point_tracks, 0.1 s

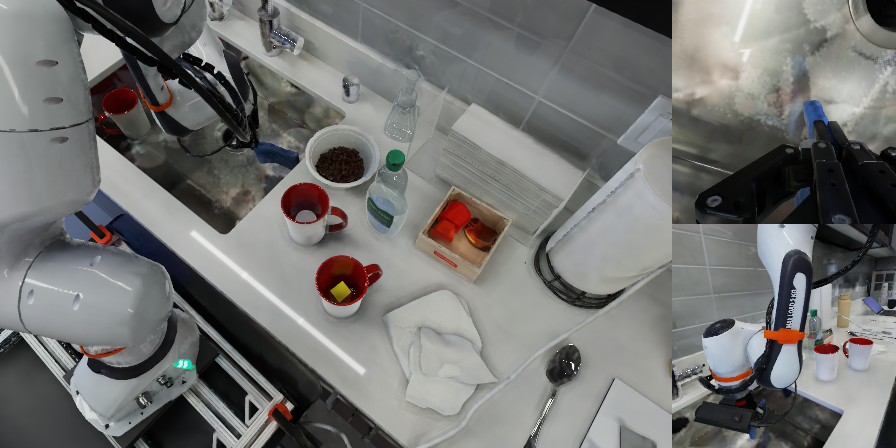R -199 -195 1096, 20 45 87, 24 -88 40, 5. Camera 822, 1 -45 -90
0: (235.8, 112.1, 0.992)
1: (253.6, 148.9, 1.091)
2: (256.8, 140.7, 1.101)

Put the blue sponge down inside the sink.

0: (237.6, 115.4, 1.009)
1: (255.5, 150.8, 1.109)
2: (258.2, 144.3, 1.117)
